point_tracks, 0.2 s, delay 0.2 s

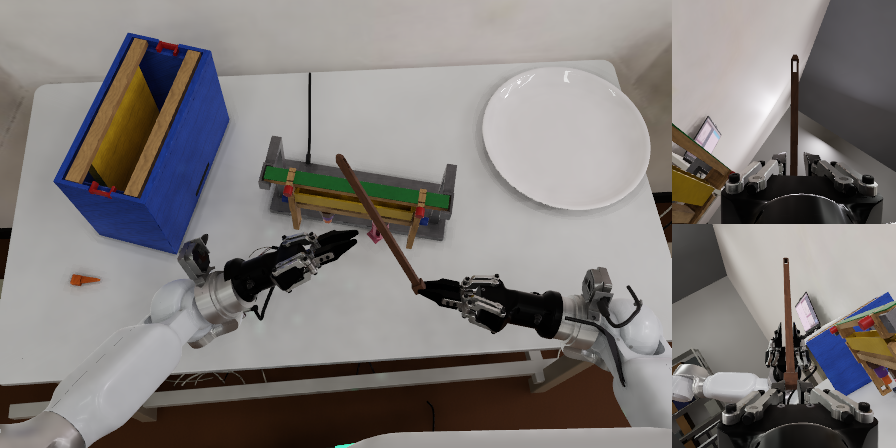R 127 93 923, -98 -20 -2, 10 -56 82, 15. L 19 21 885, 87 -35 -35, -10 57 -82, 22. Camera 1081, 0 -40 -91
0: (506.6, 305.6, 0.925)
1: (425.1, 296.8, 0.908)
2: (424.8, 280.9, 0.937)
10: (276.8, 267.1, 0.927)
11: (348.8, 248.0, 0.868)
12: (351.4, 230.3, 0.902)

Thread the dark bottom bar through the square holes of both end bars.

0: (536.2, 302.7, 0.927)
1: (452.4, 296.2, 0.929)
2: (452.4, 286.8, 0.945)
10: (266.9, 274.4, 0.934)
11: (342.3, 249.5, 0.893)
12: (339.2, 230.9, 0.931)
